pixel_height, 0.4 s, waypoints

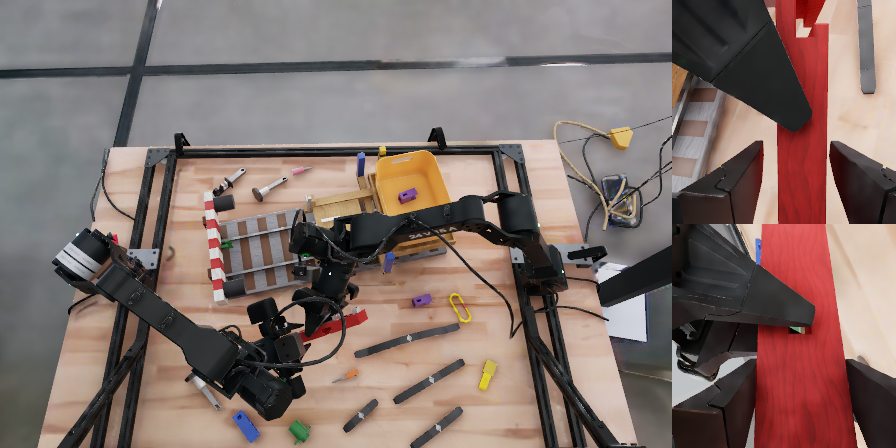R -52 884 190, -35 56 -75, 40 82 41, 44. L -81 898 178, 57 68 45, 34 30 -89, 35. Camera 1017, -1 90 43, 100 1 0

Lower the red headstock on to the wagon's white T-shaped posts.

R316329133500500500456 L302337117500500500465
